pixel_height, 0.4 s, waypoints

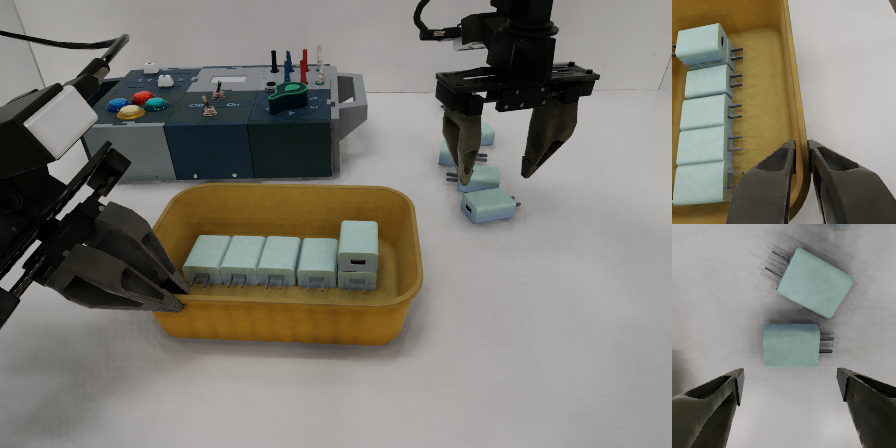R 169 249 427, 1 100 -2, 97 0 23, 67. L -130 251 246, 72 69 -3, -17 13 -98, 7. Camera 310, -1 60 80, 100 2 0

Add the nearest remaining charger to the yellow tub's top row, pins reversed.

R490190032501498501501 L171298059500500500493
